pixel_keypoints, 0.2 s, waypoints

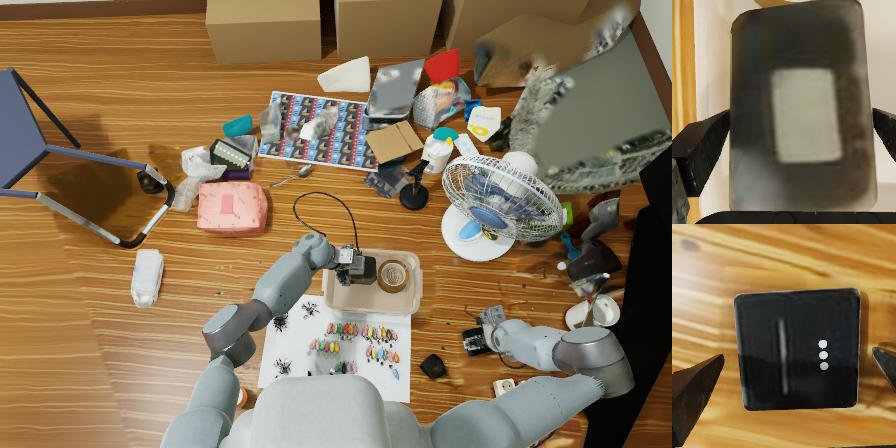R 464 379 1530, -3 27 96, 97 -21 8, 101. L 66 148 1572, 42 24 87, -9 97 -23, 90. Camera 1574, 0 -41 -91

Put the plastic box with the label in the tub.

R653673504622681503660667504 L504560511517584513519554507
